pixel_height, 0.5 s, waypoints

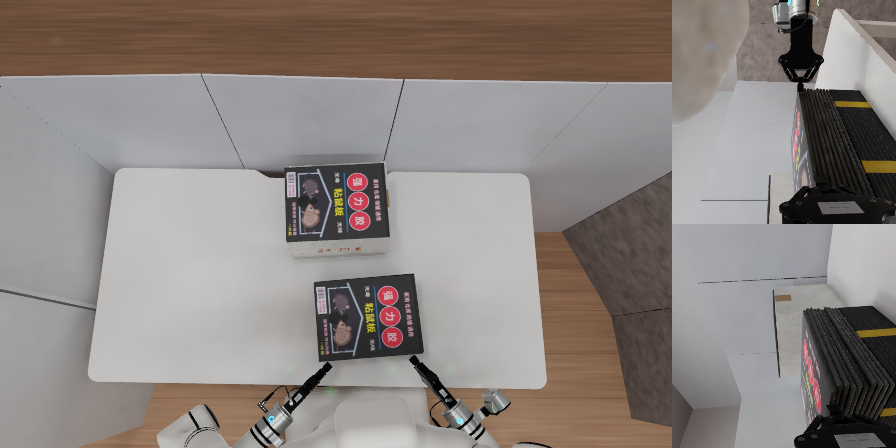R 181 1230 -6, -64 3 77, 0 100 -3, 0. L -21 1230 -22, 70 2 71, 1 100 -4, 0. Camera 1372, 0 97 26, 100 0 0

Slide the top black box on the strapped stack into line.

R426371160500500500526 L319380160500499501526
